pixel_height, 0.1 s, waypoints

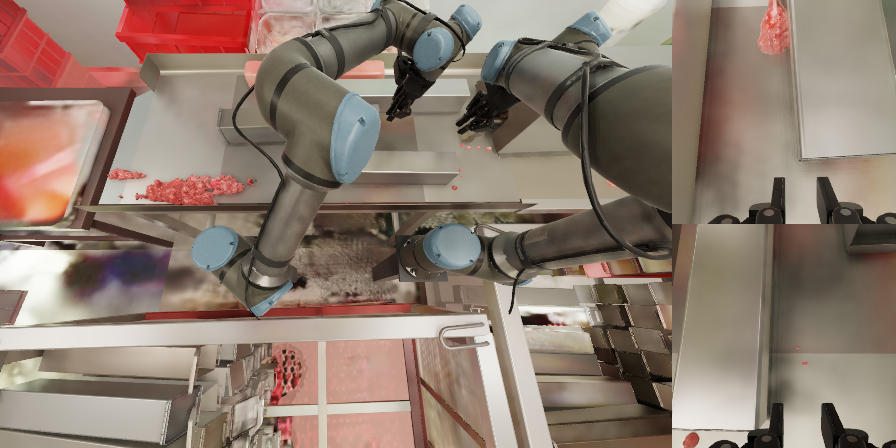R 424 597 529, -42 91 0, -1 0 100, 28. L 201 635 614, -39 92 -1, -1 1 100, 23. Camera 768, 1 95 30, 100 -1 0

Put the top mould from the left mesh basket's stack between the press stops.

R438123156500500503501 L380111154501501491501
